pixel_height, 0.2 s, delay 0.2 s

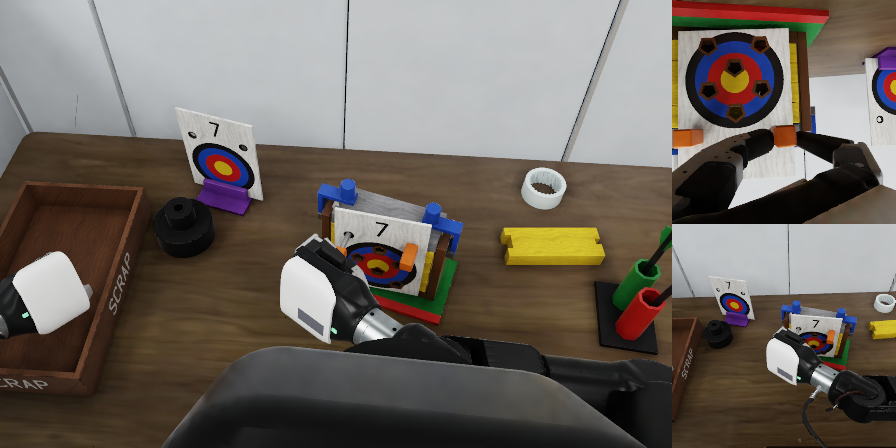R -2 673 454, 17 43 89, -98 -4 20, 16, tips -5 125 180, -4 159 176, -14 122 115, -33 124 111, -52 128 109. L -414 787 468, -34 78 52, 86 3 51, 9, tips 9 130 175, 7 157 173, 17 123 114, 36 124 110, 55 128 108. Camera 815, 0 79 61, 100 0 0

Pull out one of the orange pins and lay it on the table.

R333265141500499500486i500500500m500500500 L056298028500500500491t500499500i500500500
